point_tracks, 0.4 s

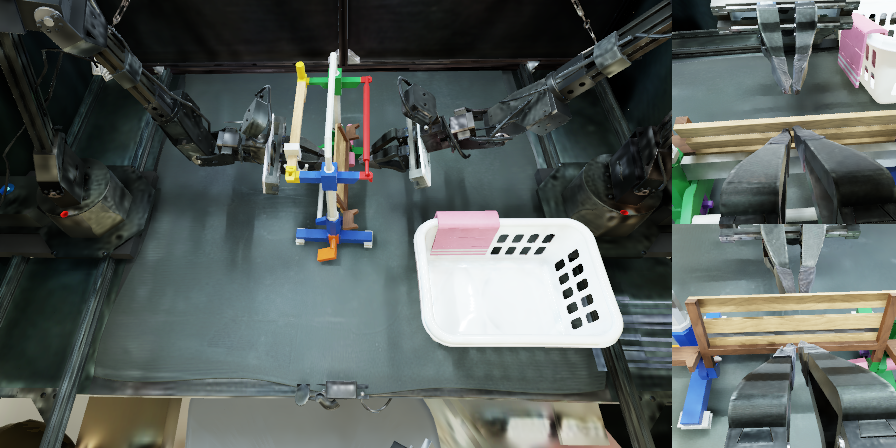R 52 -113 709, -91 17 37, 4 -87 49, 0. L -15 -114 720, 100 7 4, -4 87 -49, 0. Camera 674, -2 -50 -87
0: (433.8, 144.0, 0.664)
1: (365.5, 164.8, 0.704)
2: (365.5, 155.8, 0.714)
10: (260.6, 155.6, 0.715)
11: (327.6, 165.0, 0.715)
12: (328.1, 156.2, 0.725)

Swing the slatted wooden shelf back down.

0: (433.7, 144.0, 0.664)
1: (365.4, 164.9, 0.704)
2: (365.4, 155.9, 0.713)
10: (272.7, 154.7, 0.707)
11: (340.4, 164.5, 0.706)
12: (340.8, 155.6, 0.716)
